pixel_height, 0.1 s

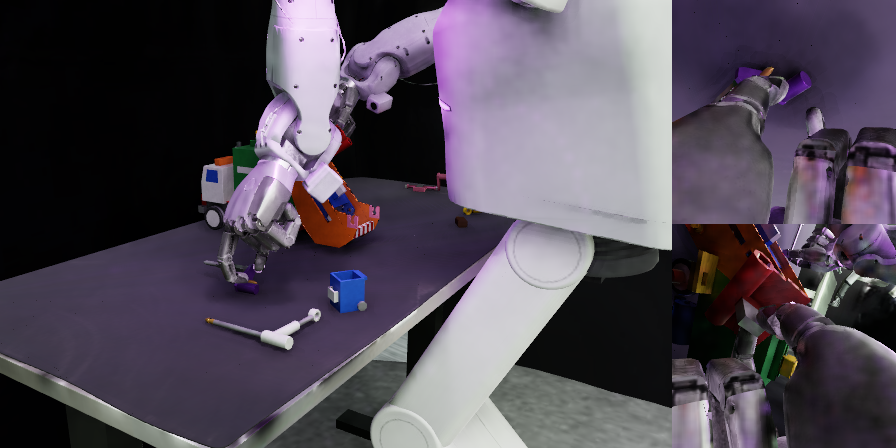R -13 155 1255, 3 53 -84, 76 -56 -33, 7, tips -35 -87 194, -32 -100 192, -18 -75 99, 1 -78 91, 19 -87 80. L -122 303 855, 5 99 12, -44 13 -89, 27, tips -43 78 196, -42 113 197, -17 75 101, 3 76 93, 21 82 84. Camera 338, 0 26 97, 100 0 0

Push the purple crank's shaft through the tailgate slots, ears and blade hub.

R330136183500500500493t500500500i500500500 L252273032500500500502t500500500i500499500
